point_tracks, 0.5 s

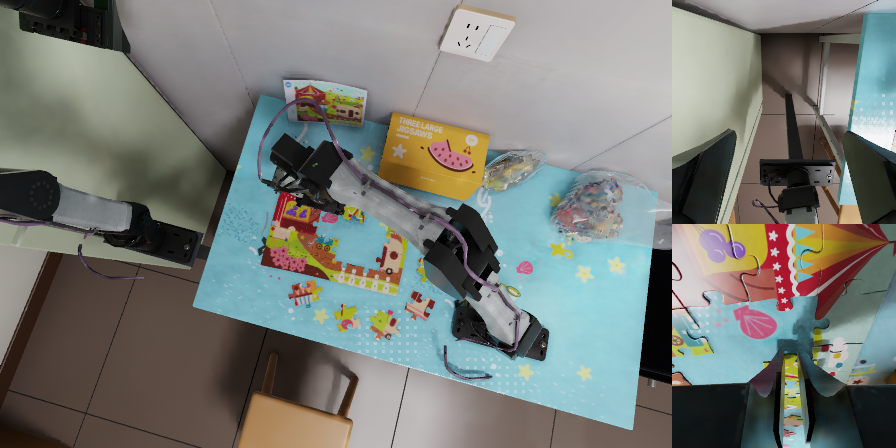R 4 -42 824, -4 15 99, 28 -95 15, 10. L -385 -301 594, 14 -29 95, 97 24 -7, 87. Camera 832, 0 -18 -98
0: (340.8, 192.8, 0.705)
1: (336.1, 211.5, 0.821)
2: (339.9, 198.7, 0.826)
10: (28.6, 19.6, 0.480)
11: (128.6, 44.4, 0.590)
12: (67.5, 30.6, 0.598)

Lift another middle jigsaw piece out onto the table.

0: (356.6, 218.2, 0.672)
1: (349.7, 233.4, 0.788)
2: (352.9, 222.0, 0.792)
10: (28.5, 19.7, 0.480)
11: (128.6, 44.5, 0.590)
12: (67.4, 30.5, 0.597)
